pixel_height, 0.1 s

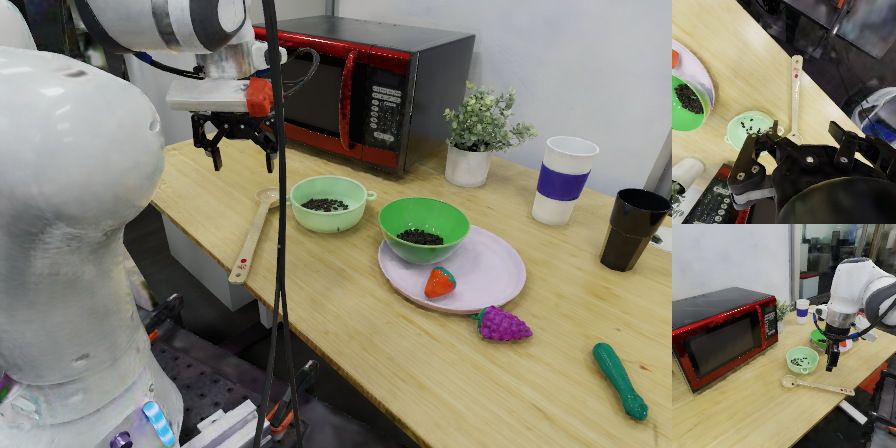R -157 340 677, 1 100 5, -99 1 11, 88. Camera 489, 0 55 83, 100 0 0

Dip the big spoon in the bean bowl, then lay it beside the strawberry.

R247175140502498501500
